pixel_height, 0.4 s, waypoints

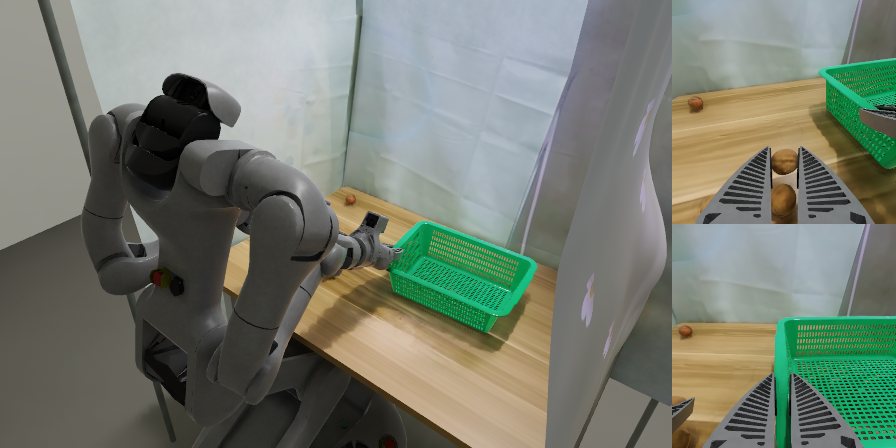R 157 848 1114, 50 52 70, 81 0 -59, 18. L 32 869 1189, 66 58 48, 59 1 -81, 34. Camera 951, 0 56 83, 100 0 0

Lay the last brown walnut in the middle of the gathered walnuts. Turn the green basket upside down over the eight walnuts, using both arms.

R392248102499506500488 L338242079500497499487
